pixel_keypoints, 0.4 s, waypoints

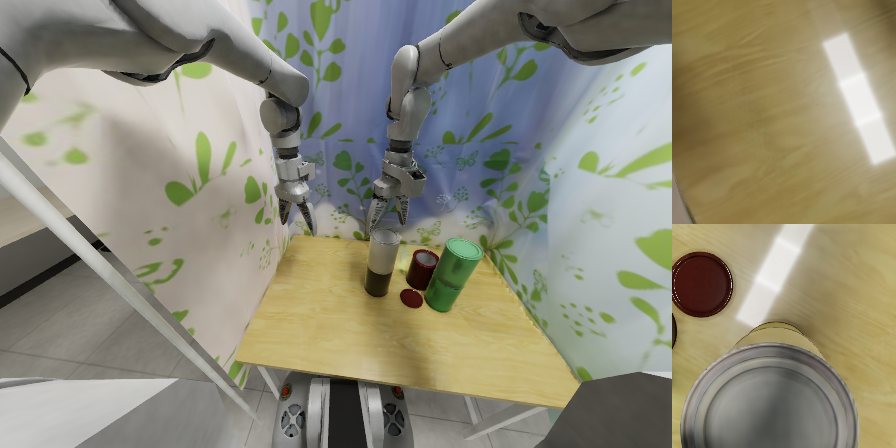R 163 6 629, 0 82 58, -93 21 -29, 116. L -127 11 659, 0 81 58, 87 29 -40, 119. Base. Camera 696, 0 -81 -58

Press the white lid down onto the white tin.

R558437463570484472531497465 L459457500480514500448496500 B500500500
